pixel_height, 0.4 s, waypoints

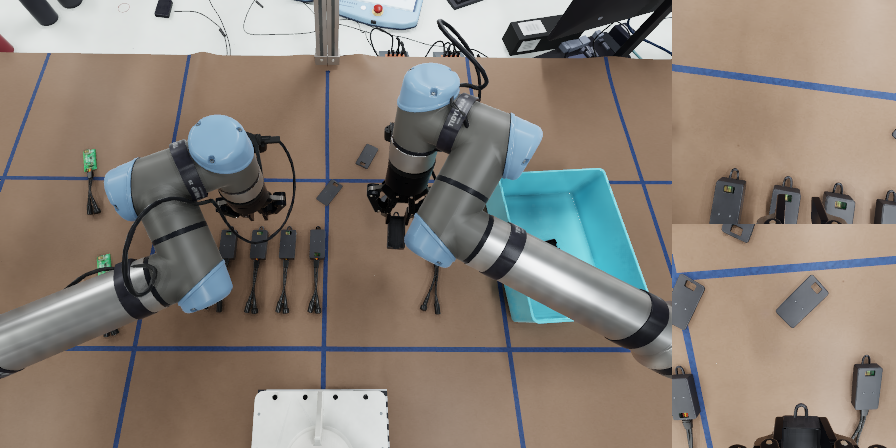R 133 679 261, 0 97 -25, 100 -2 -7, 35. L -159 710 279, -2 100 6, 99 2 11, 27. Camera 796, 1 94 34, 100 -1 0

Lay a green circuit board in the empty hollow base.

R347228042500492504465 L199183076508486500501
